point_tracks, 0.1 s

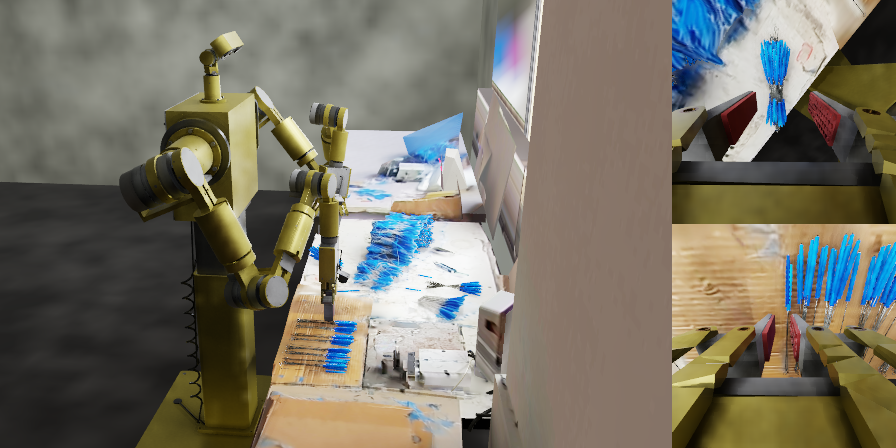R -17 232 1775, 0 94 34, -12 34 -93, 17. L -29 19 2087, -14 96 26, -84 2 -54, 57. Camera 851, 0 -94 -34
0: (329.2, 270.6, 1.734)
1: (330.3, 309.4, 1.792)
2: (328.4, 315.9, 1.758)
10: (332.0, 192.4, 2.057)
11: (315.9, 230.4, 2.067)
12: (337.1, 229.8, 2.108)

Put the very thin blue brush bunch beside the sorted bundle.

0: (329.1, 270.8, 1.733)
1: (330.3, 309.4, 1.792)
2: (328.3, 316.3, 1.755)
10: (332.0, 192.4, 2.057)
11: (315.9, 230.4, 2.067)
12: (337.3, 229.8, 2.108)
